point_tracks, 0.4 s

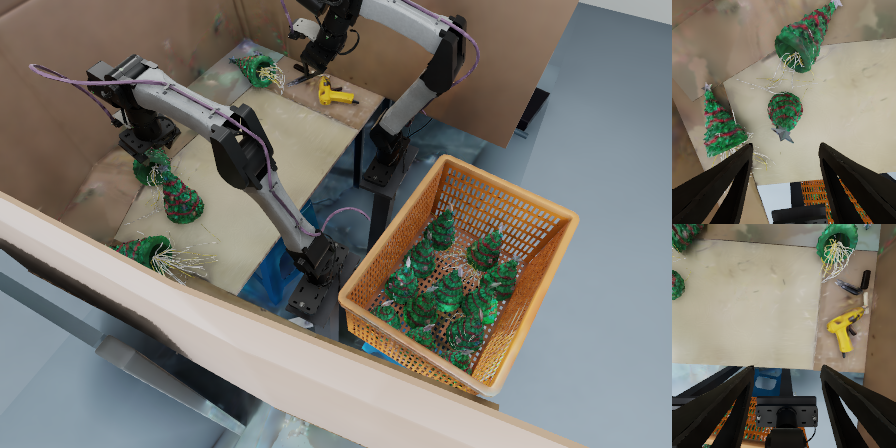R -54 -405 1080, -36 33 87, 45 -75 48, 62. L -419 -164 975, -19 40 89, 60 -67 43, 62. Camera 968, 0 -53 -85
0: (331.7, 33.1, 0.975)
1: (307.4, 76.3, 1.060)
2: (322.6, 57.9, 1.099)
10: (144.6, 121.2, 0.867)
11: (169.5, 142.9, 0.992)
12: (141.7, 164.2, 0.957)

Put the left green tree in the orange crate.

10: (149.8, 133.1, 0.903)
11: (170.9, 151.1, 1.029)
12: (144.3, 172.0, 0.993)
